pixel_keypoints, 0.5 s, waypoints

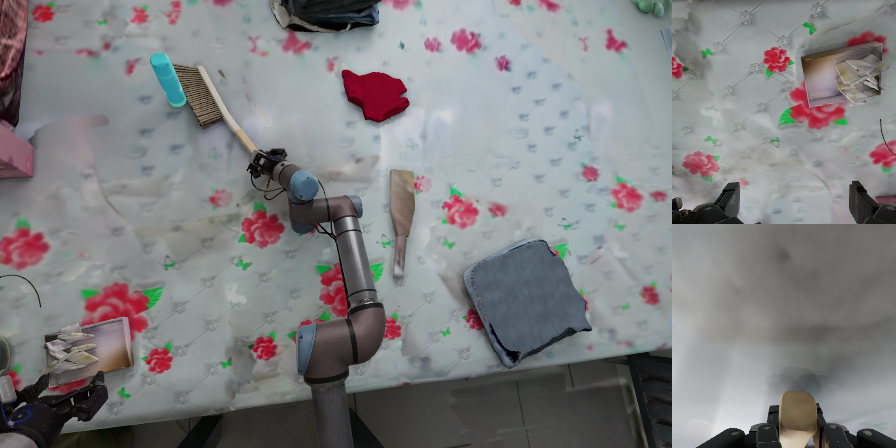R -260 -227 1286, -58 -41 70, -75 61 -26, 28. L -483 283 708, -14 -25 96, -99 0 -15, 88. Camera 1242, 14 -25 -96

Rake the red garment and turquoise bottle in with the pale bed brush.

R429421492414403489409407495
